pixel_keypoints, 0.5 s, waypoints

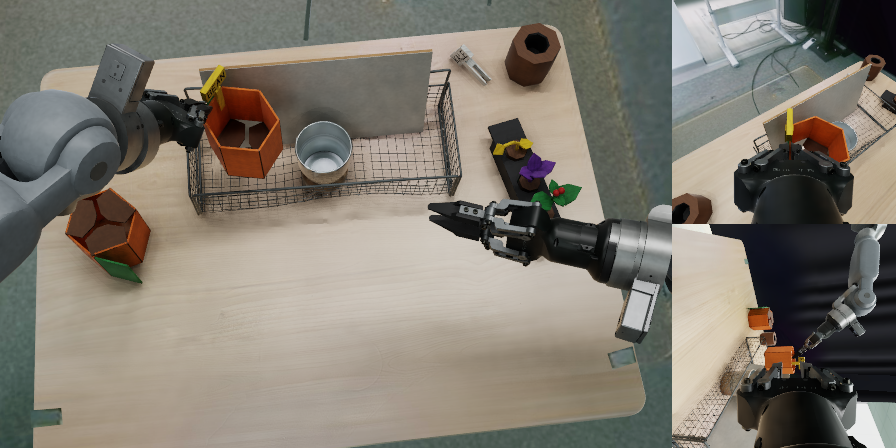R 115 -10 906, -95 -21 25, -14 -44 -89, 26. L -158 -142 984, 30 -26 92, 87 47 -15, 4. Camera 1077, 0 -33 -94

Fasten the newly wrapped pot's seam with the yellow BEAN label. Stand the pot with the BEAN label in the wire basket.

R720514501612491499612469497 L327360526380346524367335523
